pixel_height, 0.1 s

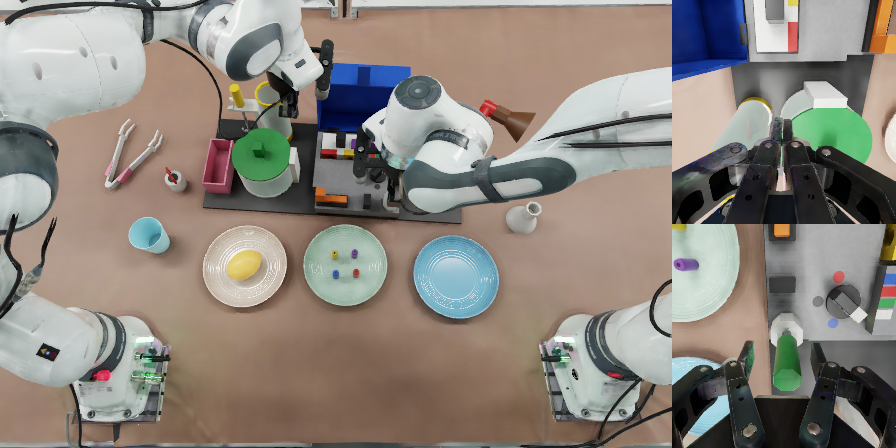R 121 906 416, 1 100 -1, 8 1 100, 55. L -108 834 572, 0 100 -1, -8 -1 -100, 0. Camera 1034, -1 94 34, 100 1 0

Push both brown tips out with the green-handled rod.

R396188132501499501460 L293112200501500500501
